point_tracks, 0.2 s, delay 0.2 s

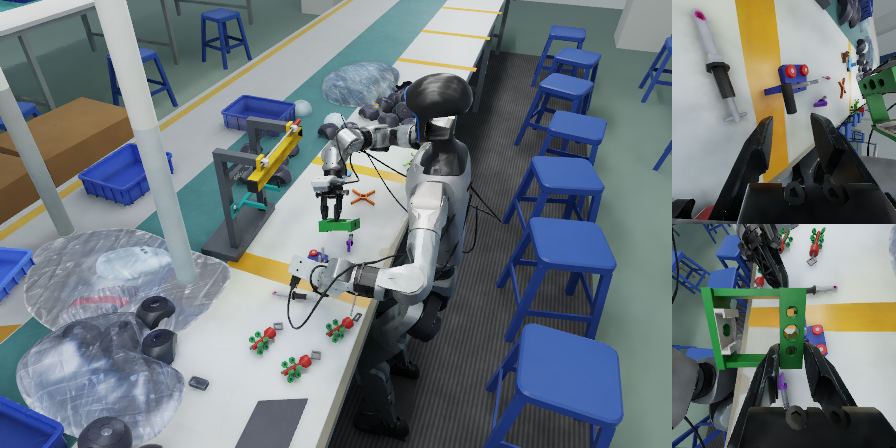R -14 -9 1216, -5 99 -11, -93 -1 36, 22. L -29 123 1149, -13 1 99, 37 -93 5, 37. Camera 893, 0 -78 -63
0: (333.0, 175.8, 1.229)
1: (338.2, 220.7, 1.208)
2: (323.2, 220.6, 1.223)
10: (329.6, 279.1, 1.029)
11: (328.4, 262.9, 1.150)
12: (319.9, 284.5, 1.147)

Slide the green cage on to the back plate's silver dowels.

0: (324.9, 190.7, 1.195)
1: (325.8, 234.2, 1.237)
2: (318.6, 233.0, 1.241)
10: (329.6, 279.1, 1.030)
11: (328.5, 262.9, 1.150)
12: (319.9, 284.6, 1.147)
